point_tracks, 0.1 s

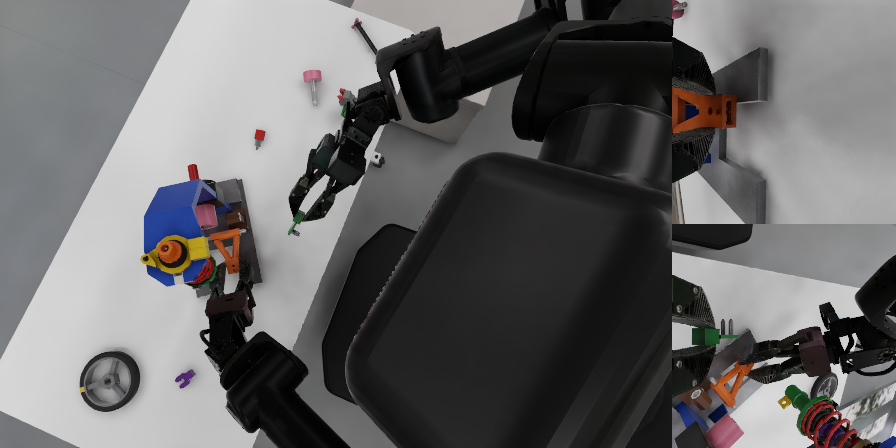R -67 -19 798, -50 68 54, -86 -46 -22, 16. L -230 86 920, -16 -62 77, -97 22 -3, 30. Camera 958, 0 -18 -98
0: (332.1, 167.5, 0.734)
1: (309.0, 218.6, 0.802)
2: (292.7, 209.9, 0.794)
10: (230.7, 304.3, 0.827)
11: (221.3, 265.3, 0.919)
12: (243.4, 260.3, 0.921)

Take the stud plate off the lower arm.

0: (327.9, 172.4, 0.753)
1: (307.9, 216.0, 0.835)
2: (298.6, 213.6, 0.828)
10: (230.7, 304.4, 0.827)
11: (227.8, 263.9, 0.919)
12: (236.7, 261.8, 0.920)
